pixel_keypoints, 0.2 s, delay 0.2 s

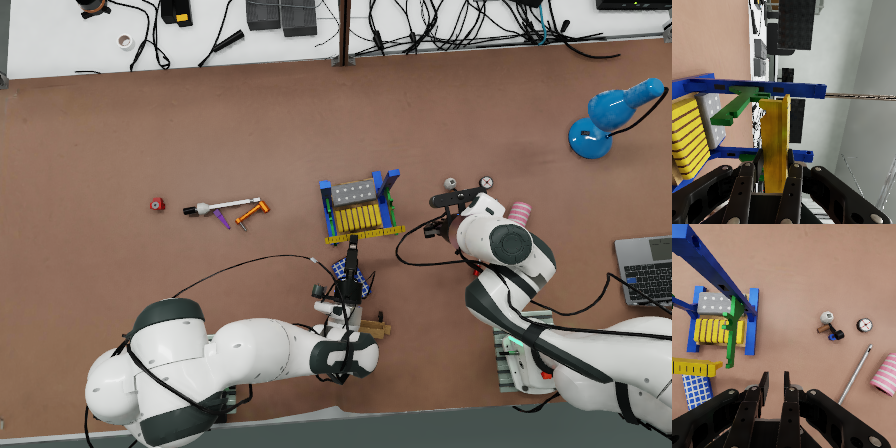R 275 0 965, -6 -11 99, 98 -22 3, 22. L 50 43 1002, 11 -98 13, -3 -14 -99, 33. Camera 1203, 0 -14 -99

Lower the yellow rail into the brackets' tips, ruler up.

R620508500596502500609497500 L516589514521524534520525502
